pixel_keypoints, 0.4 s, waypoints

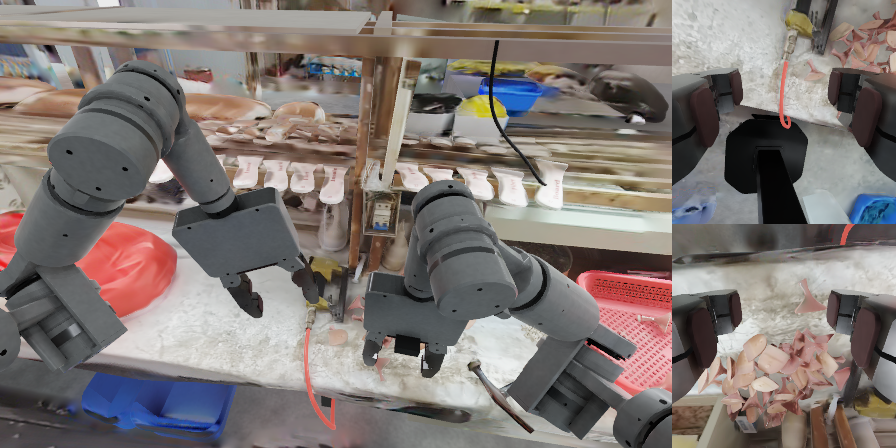R 132 290 670, 3 69 72, -97 -16 19, 101. L -104 158 653, 18 65 74, 97 -23 -4, 102. Base. Camera 701, 1 -80 -60

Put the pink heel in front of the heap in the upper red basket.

R554648539576690545520682525 L429569500 B500500500
